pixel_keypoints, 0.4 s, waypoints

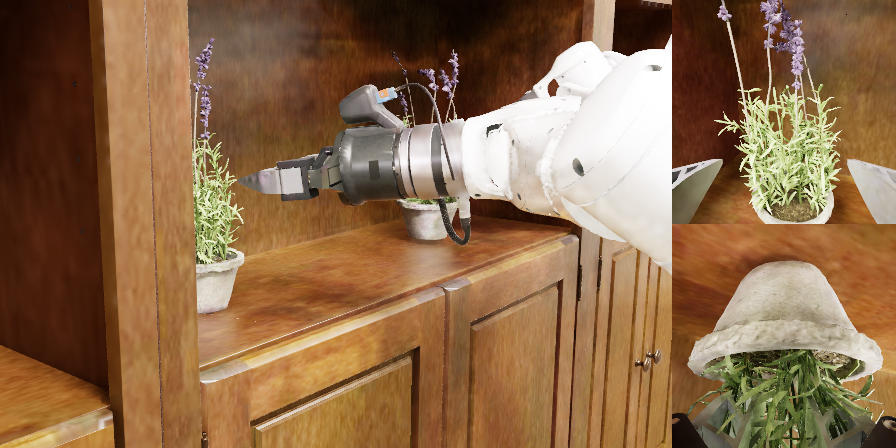R 138 -56 1327, -80 55 24, -16 19 -97, 21. L -73 -50 911, -94 6 35, 33 -19 92, 85. Camera 284, 0 -98 -19

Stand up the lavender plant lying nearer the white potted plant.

R651392501588455494586458509 L538418500453422502411443498
